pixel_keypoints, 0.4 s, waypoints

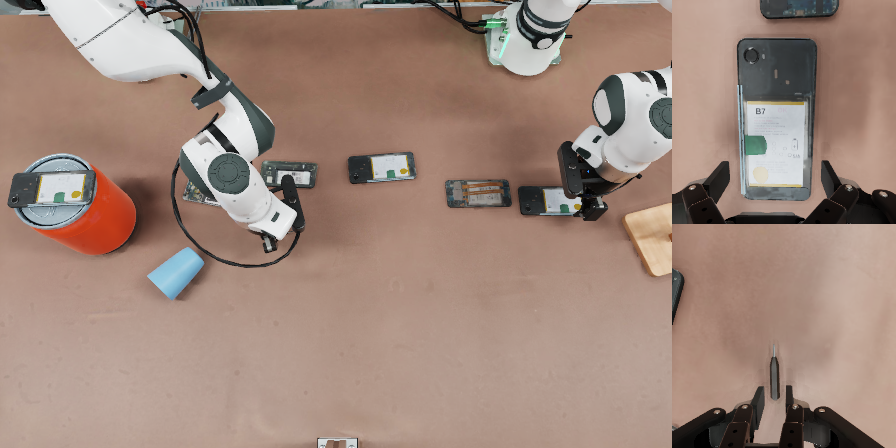R -153 25 1075, 7 32 95, 28 90 -32, 25. L 573 -62 1096, 2 34 94, 1 -94 34, 89. Camera 1047, -2 -33 -94

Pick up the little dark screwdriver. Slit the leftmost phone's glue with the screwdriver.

R426493514436506511439528514 L756436516728435514735497515
